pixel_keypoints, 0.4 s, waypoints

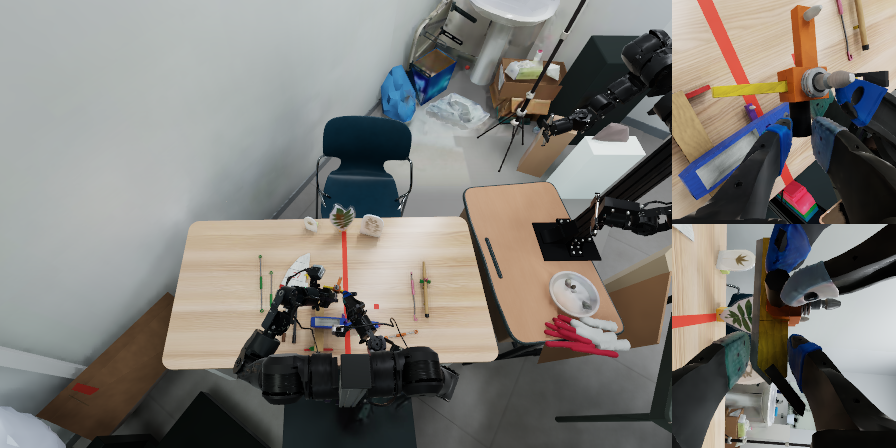R 30 238 1186, -48 -72 49, -4 -55 -84, 23. L -10 241 1173, 63 14 76, 77 3 -64, 13. Camera 1329, 1 -50 -87

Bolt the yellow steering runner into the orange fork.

R527651501509607492509603508 L473606503500605506495603499
